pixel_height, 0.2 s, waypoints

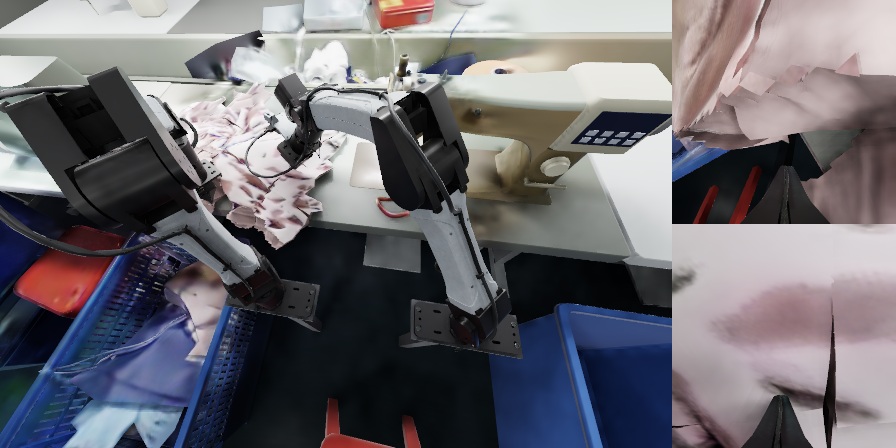R -159 488 474, -48 85 23, 60 13 79, 0. L -375 493 361, -16 99 -1, 63 11 77, 0. Camera 556, -6 87 48, 100 7 0

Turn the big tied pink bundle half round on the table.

R294167026502502498500 L240198055505506479500
